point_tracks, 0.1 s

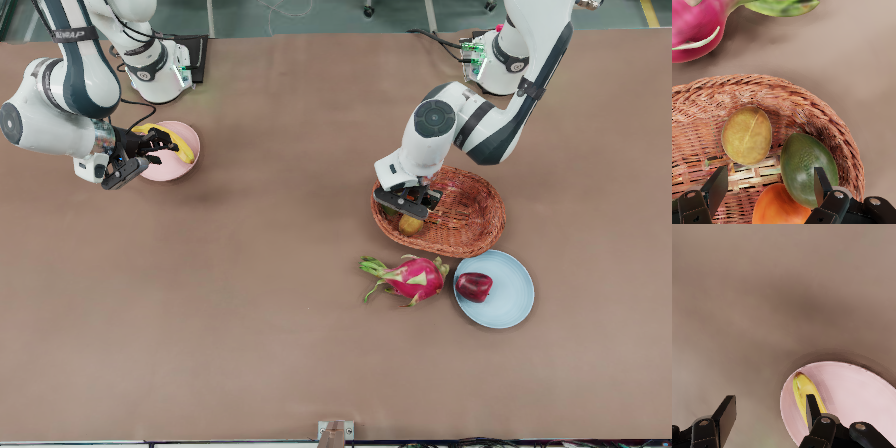R -430 -178 1029, 39 -1 92, -82 45 35, 59. L 173 -55 1012, 3 35 94, -90 -39 17, 71. Camera 1045, -2 -35 -94
0: (124.9, 145.6, 0.918)
1: (176.6, 145.6, 1.015)
2: (155.5, 161.4, 1.043)
10: (412.8, 180.1, 0.900)
11: (388.5, 194.8, 1.020)
12: (422.7, 208.9, 1.004)

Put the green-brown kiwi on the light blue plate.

0: (124.9, 145.6, 0.918)
1: (176.6, 145.6, 1.015)
2: (155.6, 161.3, 1.043)
10: (422.0, 193.4, 0.903)
11: (396.1, 207.8, 1.022)
12: (431.3, 219.3, 1.009)
